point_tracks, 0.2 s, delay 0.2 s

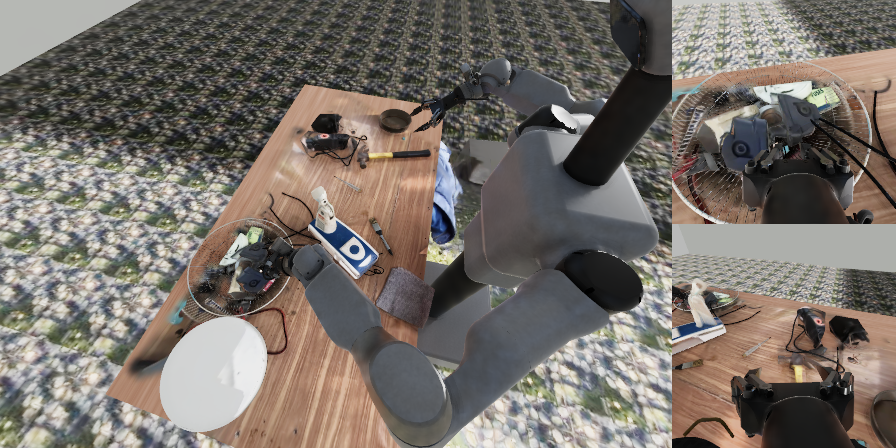R 297 -391 979, -81 38 45, -11 -84 52, 88. L -236 134 855, -60 11 79, 48 -74 47, 26. Camera 824, 0 -54 -84
0: (442.7, 105.7, 0.925)
1: (415.8, 133.0, 0.951)
2: (408.4, 115.5, 1.008)
10: (282.2, 263.9, 0.760)
11: (271.0, 258.0, 0.866)
12: (262.8, 268.9, 0.844)

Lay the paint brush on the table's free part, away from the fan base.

10: (294.0, 258.2, 0.696)
11: (284.8, 253.4, 0.809)
12: (274.9, 264.1, 0.788)
